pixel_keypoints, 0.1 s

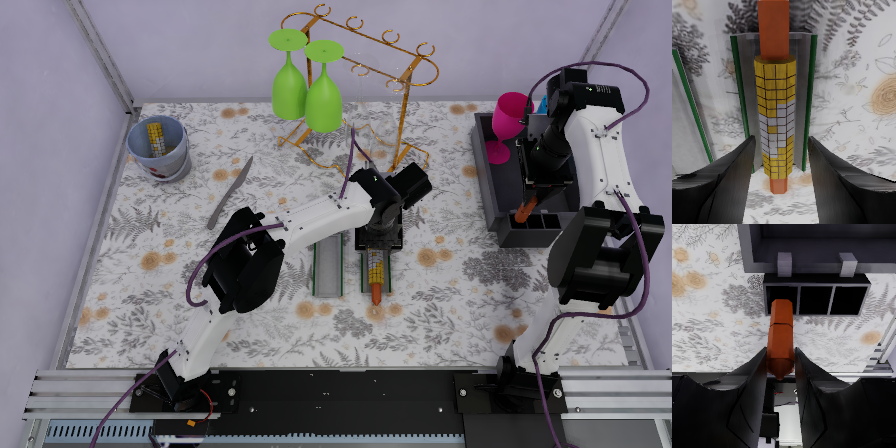R 376 -51 912, 1 39 92, 100 0 -1, 20. L 88 51 996, 7 22 97, 100 0 -7, 42. Camera 945, -1 -50 -86

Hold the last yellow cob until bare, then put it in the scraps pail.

R718421511684464510699464510 L544524514554543513528543510
